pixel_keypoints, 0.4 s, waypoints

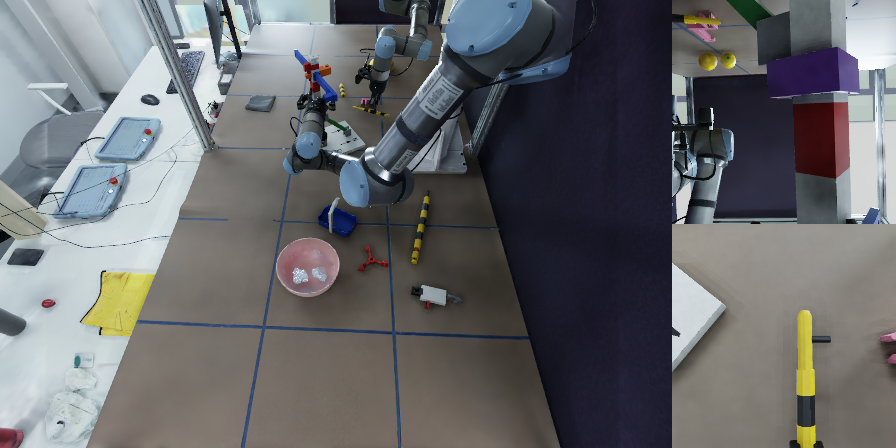R 173 -529 1547, -6 54 84, 39 -76 52, 11. L -63 -495 1247, 9 -81 58, -100 -6 7, 57. Camera 1016, -2 -58 -82

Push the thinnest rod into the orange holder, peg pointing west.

R534259403530302409530298406 L479333500472303500494304500
